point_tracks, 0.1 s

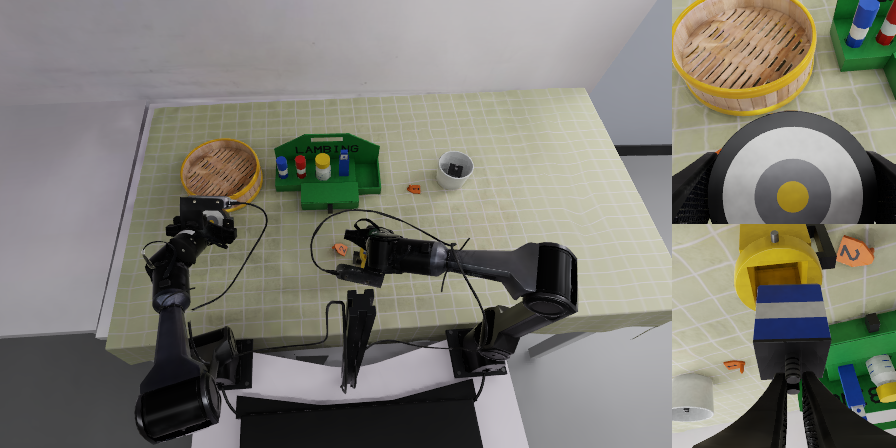R 91 31 921, 3 -9 100, -98 -21 1, 7. L -279 -6 922, 5 -32 94, 100 7 -3, 76. Camera 991, 0 -48 -88
0: (380.5, 245.2, 0.802)
1: (382.4, 238.8, 0.921)
2: (370.6, 236.3, 0.921)
10: (192.6, 240.5, 0.809)
11: (233.8, 222.7, 0.921)
12: (191.9, 219.9, 0.924)

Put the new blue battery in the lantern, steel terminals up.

0: (382.0, 248.0, 0.810)
1: (382.4, 239.8, 0.929)
2: (373.8, 238.2, 0.929)
10: (192.6, 240.5, 0.809)
11: (224.8, 222.1, 0.922)
12: (200.9, 220.5, 0.923)
